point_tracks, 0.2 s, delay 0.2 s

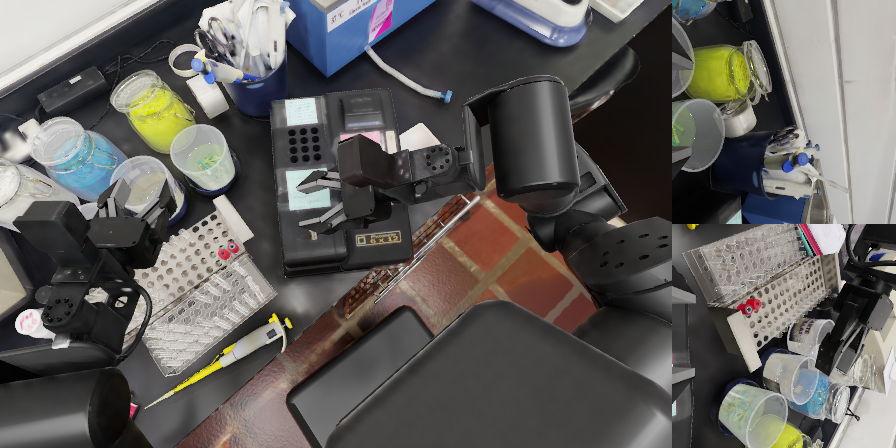R -41 -26 542, -84 18 51, -9 -98 20, 48. L -281 -52 532, 0 -80 60, 100 -1 0, 56. Camera 674, 0 -32 -95
0: (381.0, 187.6, 0.480)
1: (310.5, 228.5, 0.535)
2: (307.1, 184.7, 0.549)
10: (115.0, 258.3, 0.459)
11: (170.7, 188.5, 0.532)
12: (118.8, 188.8, 0.532)

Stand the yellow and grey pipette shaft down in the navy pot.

0: (342.9, 253.2, 0.463)
1: (292.7, 303.0, 0.527)
2: (277.6, 265.9, 0.537)
10: (115.9, 237.8, 0.460)
11: (175.0, 174.4, 0.533)
12: (134.9, 170.2, 0.535)
